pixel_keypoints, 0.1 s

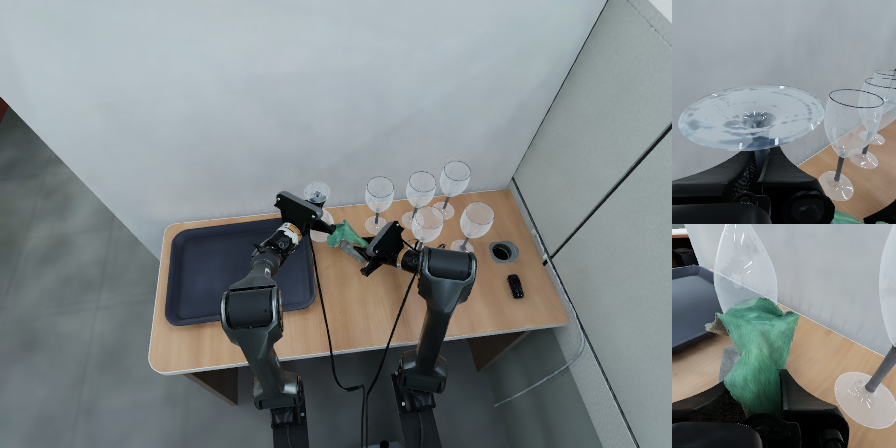R 71 59 1133, -72 -22 66, 60 -68 42, 29. L -40 -64 1055, 51 -61 60, 86 43 -29, 6. Camera 1047, -3 -54 -84

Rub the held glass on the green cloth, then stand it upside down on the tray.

R559547499522534503526527492 L472512489488464499482462494
